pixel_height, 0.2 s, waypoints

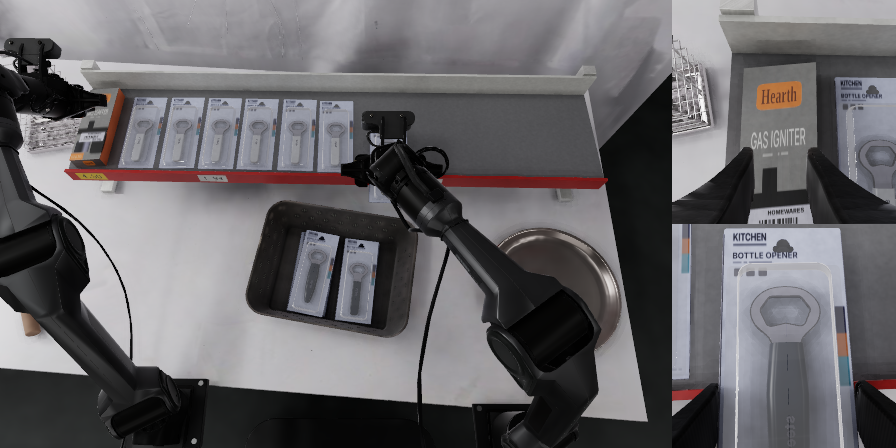R 86 705 413, 6 86 51, 100 -4 -5, 68. L -477 667 533, 3 84 55, 100 -1 -3, 27. Camera 881, -1 92 40, 100 1 0

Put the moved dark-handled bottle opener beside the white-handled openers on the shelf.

R385162182503499503494 L080104213500500500499
